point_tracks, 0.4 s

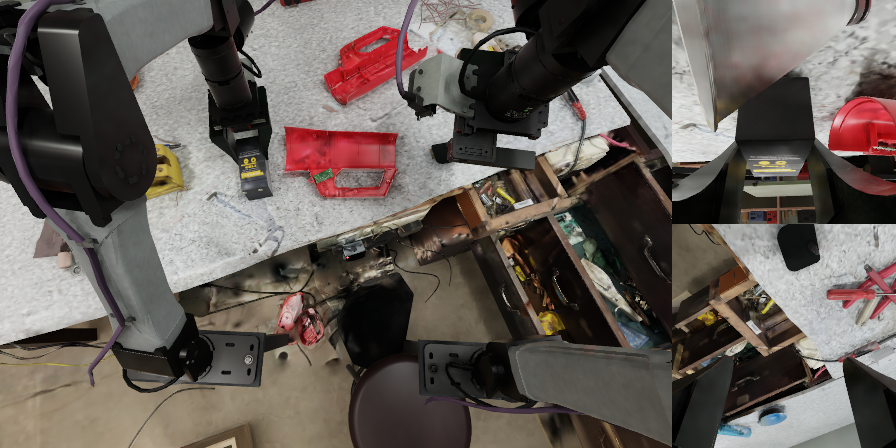R 226 -129 444, -2 7 100, 12 -99 7, 86. L -153 -127 573, 3 46 89, 98 -19 6, 46. Camera 543, -2 -31 -95
0: (559.3, 89.2, 0.325)
1: (494.5, 168.6, 0.441)
2: (500.9, 94.9, 0.448)
10: (228.8, 99.4, 0.467)
11: (269.1, 150.2, 0.575)
12: (232.6, 156.5, 0.571)

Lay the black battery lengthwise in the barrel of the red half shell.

0: (559.5, 89.2, 0.325)
1: (494.5, 168.7, 0.441)
2: (501.1, 94.9, 0.448)
10: (222.5, 93.8, 0.443)
11: (254.0, 147.7, 0.552)
12: (241.7, 150.2, 0.551)
